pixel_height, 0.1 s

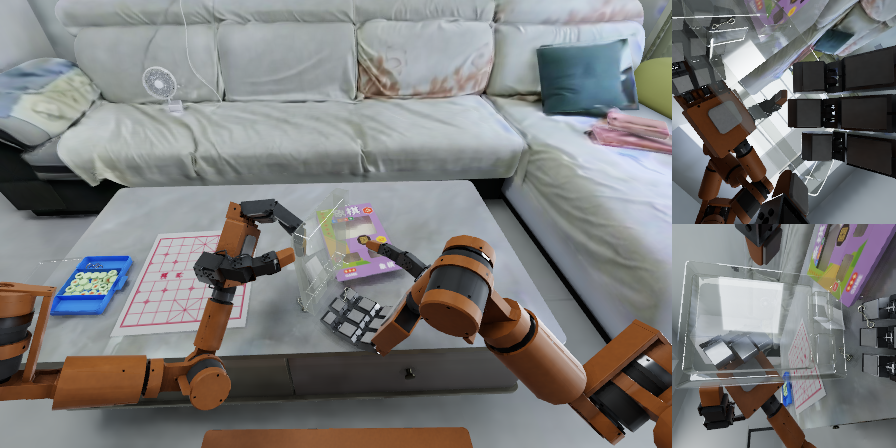R 51 524 447, -63 -38 68, 73 -59 35, 114, tips -128 -30 147, -227 -162 110, -204 -195 108, -176 -221 95. L -72 428 407, 92 10 -39, 38 14 92, 15, tips -135 66 122, -122 93 117, -85 107 115, -64 133 105. Base. Camera 681, 0 67 74, 100 0 0

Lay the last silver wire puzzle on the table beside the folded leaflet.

R359266153496507500500t500500500i500500500r500500500 L296246255504499508499i499501501m500500500r500500500 B500500500
